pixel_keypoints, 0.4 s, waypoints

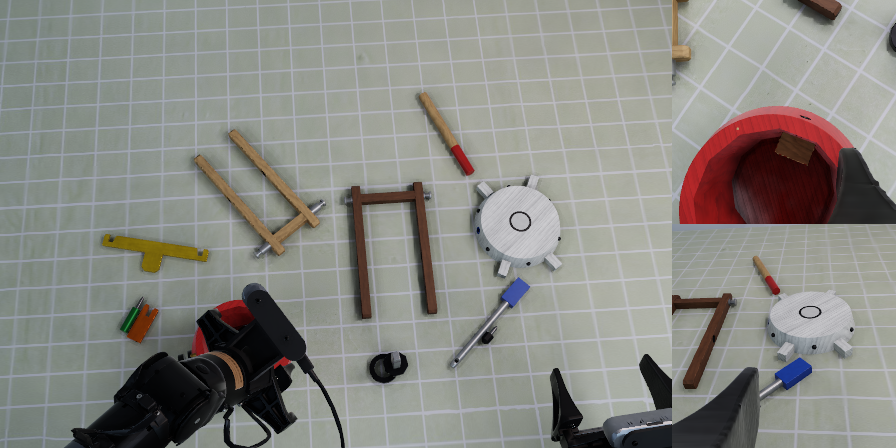R 297 167 940, -18 -75 63, 98 -12 14, 100. L -68 150 940, 35 0 94, 61 76 -22, 28. Camera 1074, 0 -37 -93

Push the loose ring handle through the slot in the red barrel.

L525663559550721548536659555
